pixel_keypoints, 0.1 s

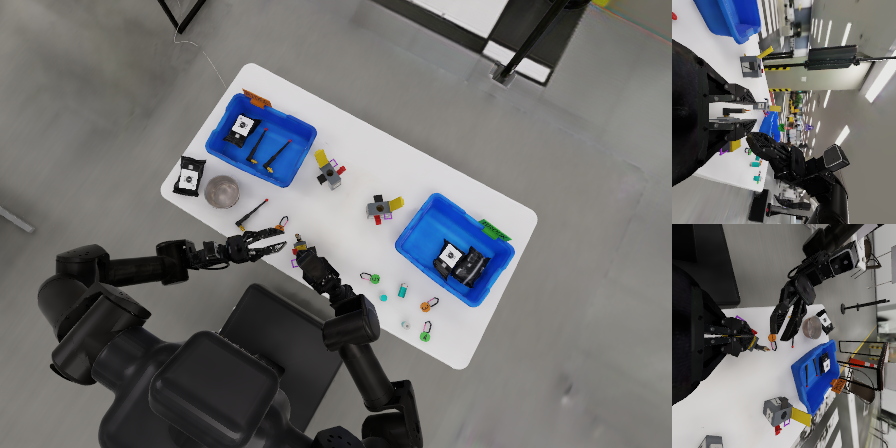R -104 94 1037, -49 -37 79, 71 -70 12, 0. L -164 43 1034, 97 -25 4, 25 95 -18, 27. Camera 1152, 0 -17 -98

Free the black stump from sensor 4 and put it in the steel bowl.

R484575500 L408535500448529500445511499
